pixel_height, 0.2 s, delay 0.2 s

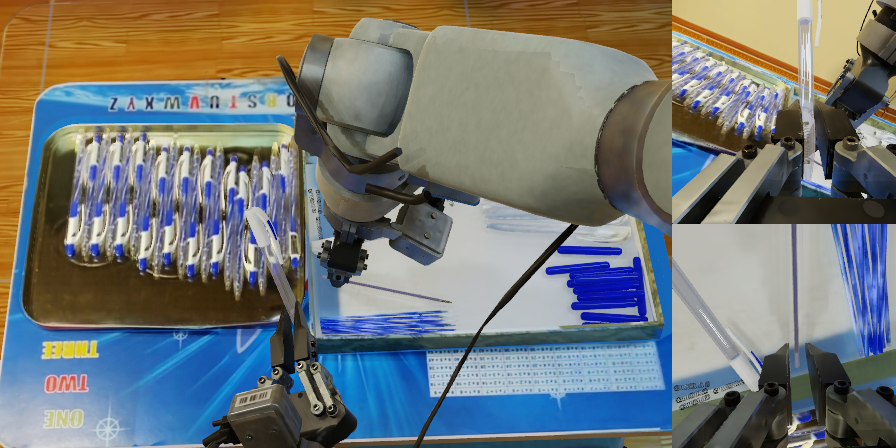R 3 905 485, -11 99 3, -23 0 -97, 12. L -36 818 403, -5 7 100, 91 -40 8, 9. Camera 916, 0 86 51, 100 0 0

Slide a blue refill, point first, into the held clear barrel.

R339277008500500500488 L293314098500500500491
